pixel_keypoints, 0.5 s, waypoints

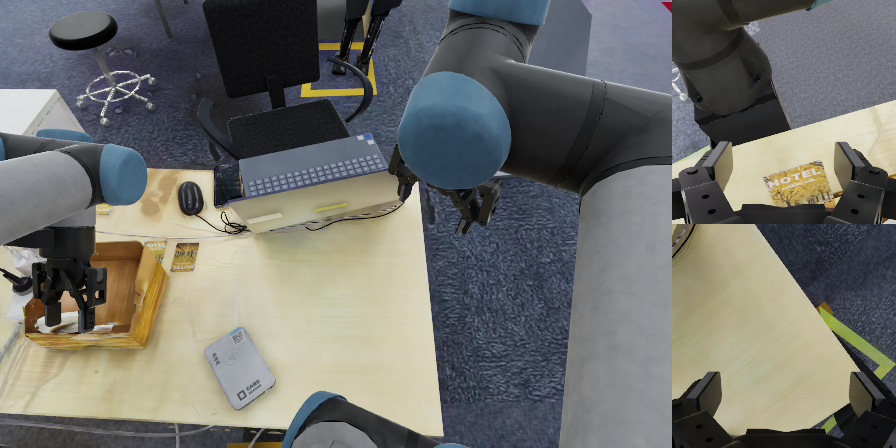R 136 -18 543, 1 59 81, 77 52 -38, 85. L -433 158 623, -3 100 6, -94 -5 33, 66. Camera 742, -1 -59 -81

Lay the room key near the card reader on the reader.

R616387500 L246557547216662507270665548
